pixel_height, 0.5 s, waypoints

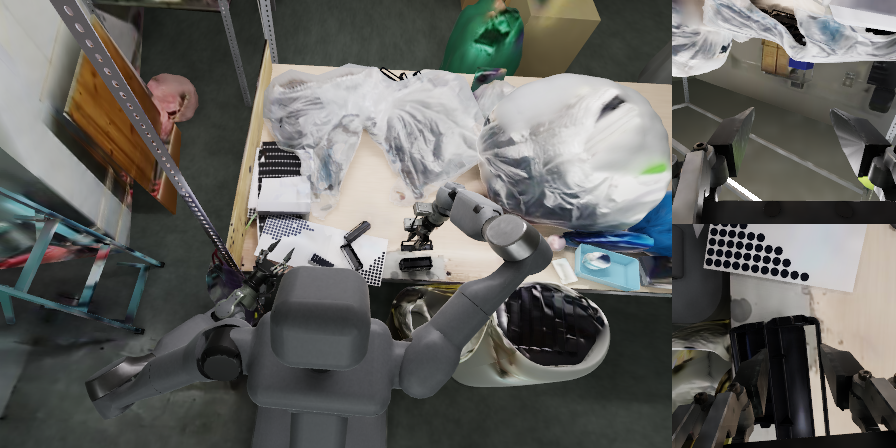R 305 1240 555, -25 96 -12, -7 10 99, 42. L -149 1175 521, 57 0 82, -82 12 57, 62. Camera 1342, 2 89 46, 100 -2 0

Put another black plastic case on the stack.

R411253097499499499490 L286246168500500500501
